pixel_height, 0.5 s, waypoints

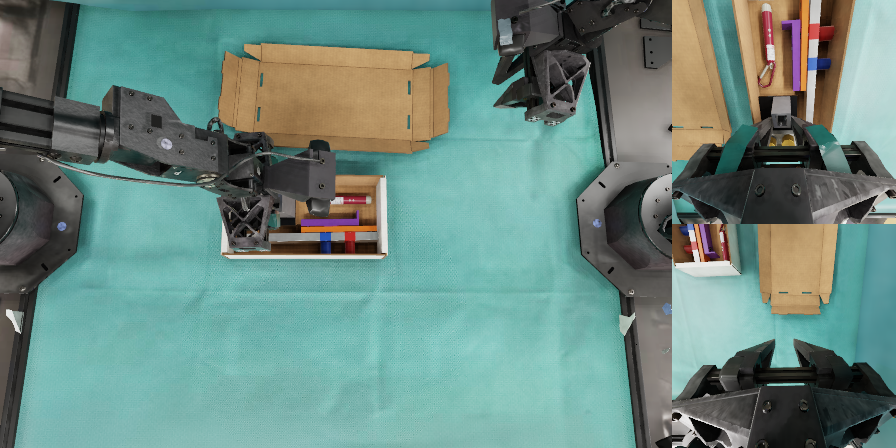R 239 574 302, -33 95 0, 2 0 100, 31. L -83 651 158, 17 98 -1, 0 -1 -100, 28. Camera 684, 2 98 20, 100 -2 0

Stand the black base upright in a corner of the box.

R500091110500500500469 L268205031500500501512
